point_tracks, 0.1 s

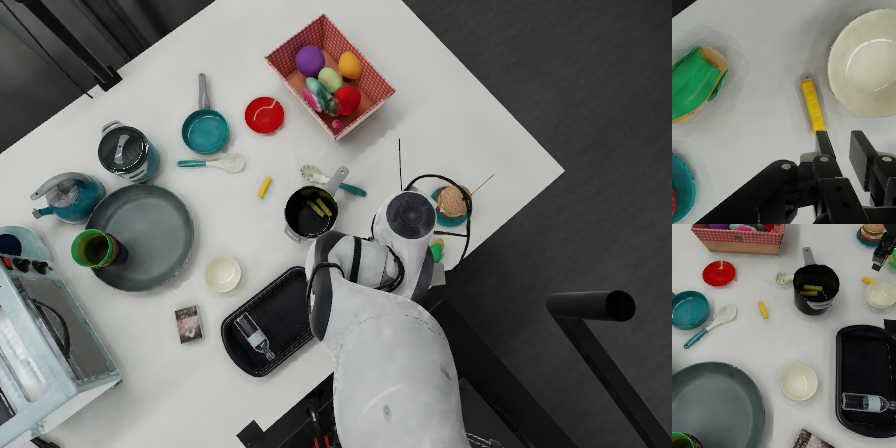R 104 48 942, 0 18 98, -99 15 -2, 19. Camera 1021, 0 -18 -98
0: (391.1, 237.7, 0.824)
1: (393.2, 244.7, 0.942)
2: (375.4, 247.4, 0.941)

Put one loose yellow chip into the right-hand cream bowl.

0: (392.1, 231.5, 0.827)
1: (396.4, 237.8, 0.946)
2: (374.1, 243.3, 0.944)
